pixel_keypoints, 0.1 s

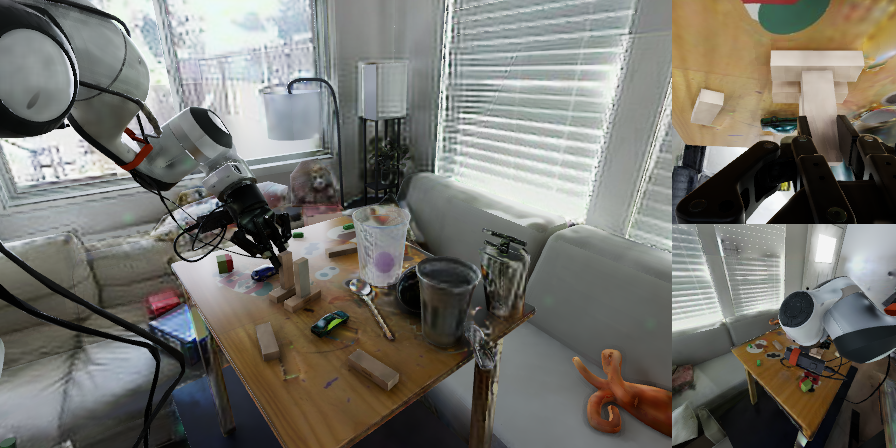R -107 71 731, 55 82 -18, 68 -30 67, 25. Camera 416, -4 -92 -39

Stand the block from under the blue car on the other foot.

R415479499432563489459544511
